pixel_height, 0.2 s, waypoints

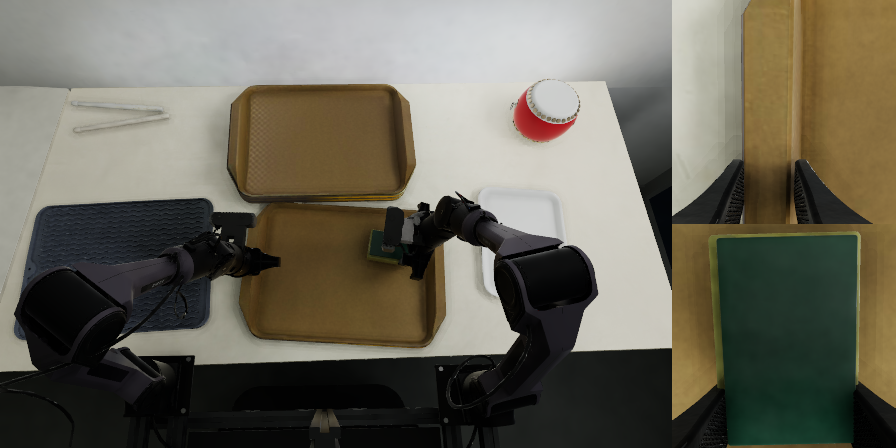R 175 907 295, -24 97 5, 17 0 99, 57. L -164 903 262, 11 96 25, 99 -10 -5, 27. Camera 942, 2 93 36, 100 -2 0

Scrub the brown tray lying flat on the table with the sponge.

R414235028499502499459 L249263037499500501473
